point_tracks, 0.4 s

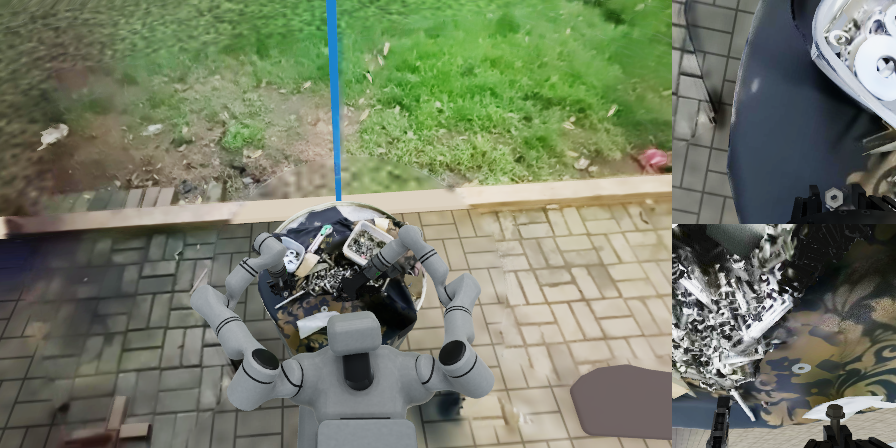R 7 248 1172, -69 65 32, 46 73 -51, 8. L -182 245 1270, 2 56 83, 96 -24 14, 34. Camera 1204, -2 -56 -83
0: (363.9, 276.7, 1.134)
1: (336.2, 295.1, 1.179)
2: (340.1, 302.1, 1.165)
10: (280.4, 277.8, 1.170)
11: (292.8, 290.2, 1.273)
12: (278.1, 294.2, 1.266)

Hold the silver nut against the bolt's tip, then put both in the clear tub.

0: (363.9, 276.7, 1.134)
1: (336.8, 296.1, 1.177)
2: (339.6, 301.2, 1.167)
10: (280.6, 278.9, 1.176)
11: (292.8, 291.2, 1.279)
12: (278.4, 295.2, 1.271)
